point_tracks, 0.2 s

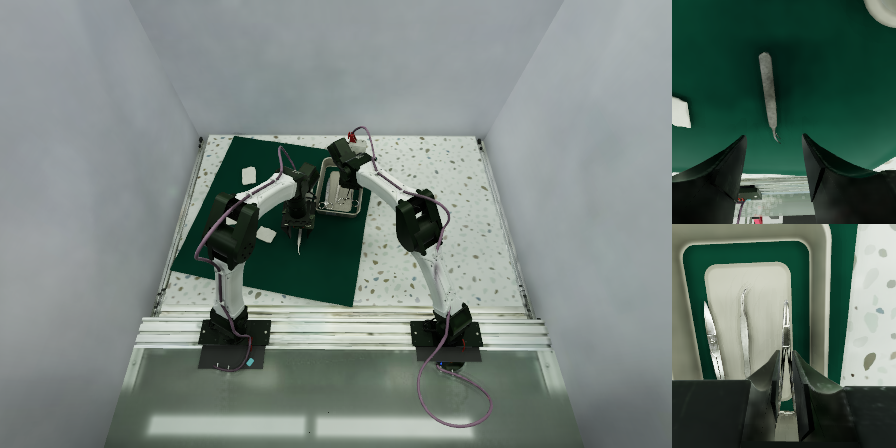R 56 -142 1114, 12 -13 98, 98 15 -10, 12. L -121 34 1032, -1 49 87, 100 6 -2, 53. Camera 962, 0 -49 -87
0: (349.1, 184.5, 0.996)
1: (347.3, 183.5, 1.115)
2: (356.1, 184.8, 1.112)
10: (295.5, 215.8, 0.927)
11: (310.1, 235.1, 1.031)
12: (288.1, 233.7, 1.033)

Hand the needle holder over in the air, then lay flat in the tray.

0: (349.0, 184.9, 0.996)
1: (348.7, 184.2, 1.115)
2: (354.2, 185.0, 1.113)
10: (295.0, 215.9, 0.924)
11: (309.8, 235.4, 1.028)
12: (287.4, 233.9, 1.029)
